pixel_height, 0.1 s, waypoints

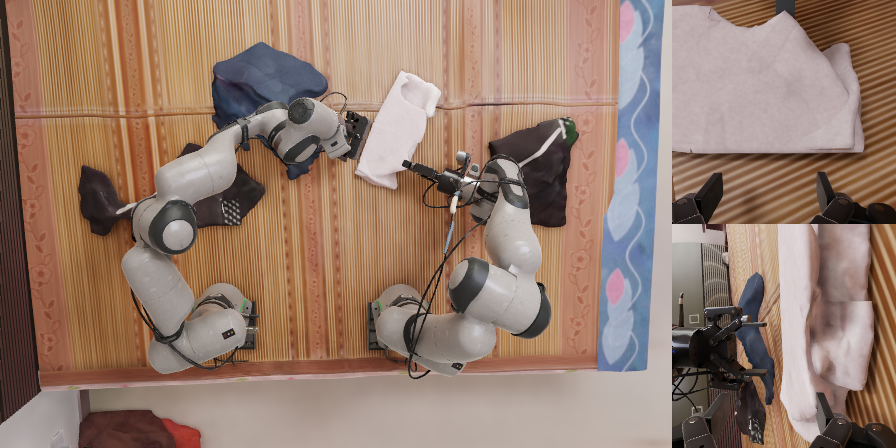R 269 1511 -7, -86 36 36, 33 93 -15, 75. L 120 1550 64, 47 87 -18, -35 0 -93, 81. Camera 1603, 4 99 -12, 100 -4 0

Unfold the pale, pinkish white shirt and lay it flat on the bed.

R406165091500500500501 L356142056500500500499
